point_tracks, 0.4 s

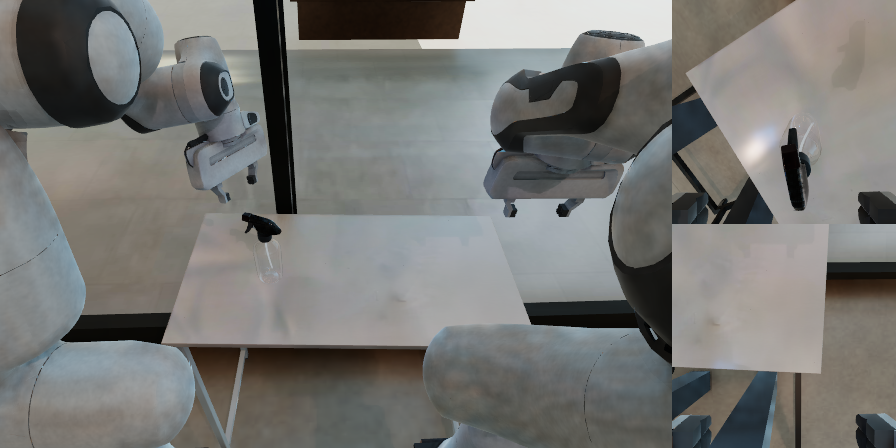R 339 -23 729, -3 75 66, 100 -1 5, 78. L -200 -75 891, 17 88 45, 45 -47 76, 78. Camera 814, 1 -73 -69
0: (563.9, 148.2, 0.650)
1: (508.8, 210.3, 0.726)
2: (565.7, 209.9, 0.731)
10: (221.7, 130.5, 0.837)
11: (252.9, 178.0, 0.928)
12: (223.2, 197.6, 0.854)

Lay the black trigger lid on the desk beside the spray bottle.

10: (221.6, 135.3, 0.855)
11: (252.2, 182.0, 0.944)
12: (227.5, 200.9, 0.865)
